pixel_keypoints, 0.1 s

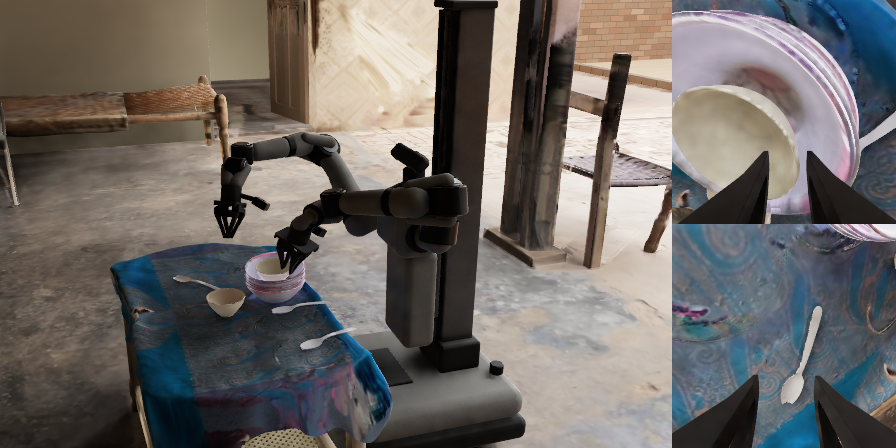R -298 28 2014, -7 100 0, -17 -1 -99, 35. L -124 113 1878, -30 82 49, 79 50 -36, 24. Base. Camera 846, 0 -94 -34

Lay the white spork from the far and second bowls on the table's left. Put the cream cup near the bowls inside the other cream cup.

R395456489395521491389521486 L465509500460573499445557501 B500500500
